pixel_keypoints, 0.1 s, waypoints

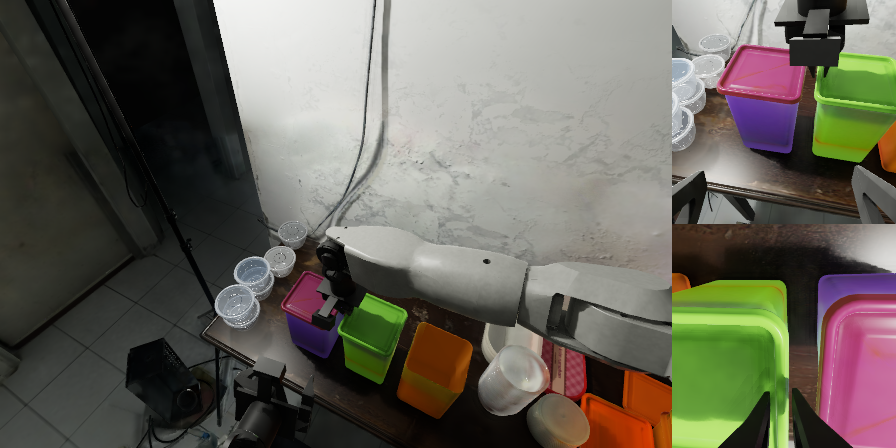R 26 204 783, 11 75 65, -87 -24 42, 14. L -89 274 604, 26 -29 92, 96 21 -20, 89. Base. Camera 902, 0 -71 -70

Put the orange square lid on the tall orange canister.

R506579504516631503507625500 L420810500481739500424711501
